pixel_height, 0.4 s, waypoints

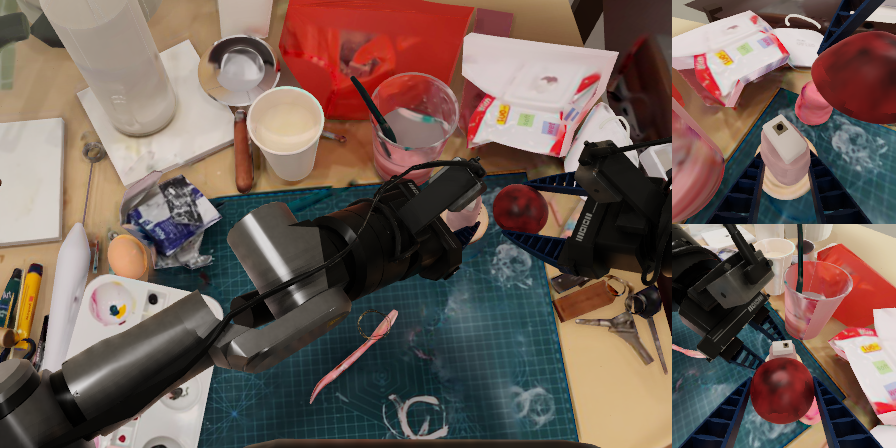R 204 708 282, -71 60 36, 45 -1 89, 58. L 148 780 307, 69 55 47, 56 0 -83, 36. Camera 806, 0 94 35, 100 0 0

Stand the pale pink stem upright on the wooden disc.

R513206098500500500460 L460215024500500501465
